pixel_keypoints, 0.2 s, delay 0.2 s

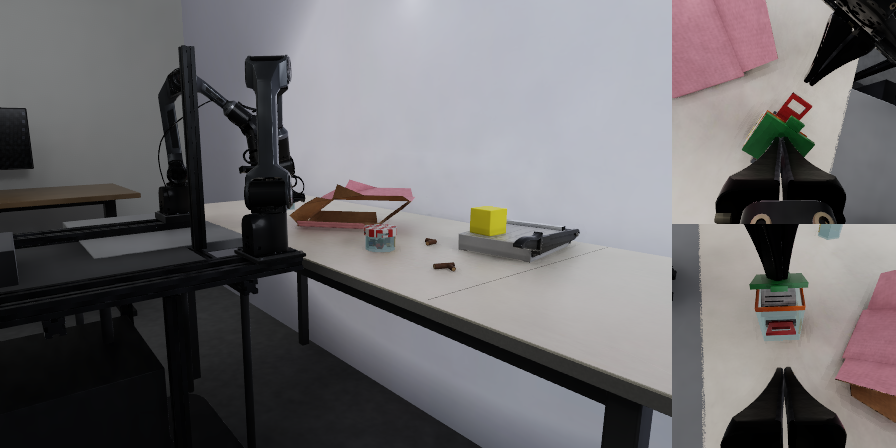R -186 -37 1380, -25 50 83, 95 -7 32, 0. L -224 -97 1466, 20 96 -18, -62 -2 -78, 0. Camera 271, -1 -98 -18

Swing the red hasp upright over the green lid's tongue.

R444448500434482500441481500 L423406497428460497433460497
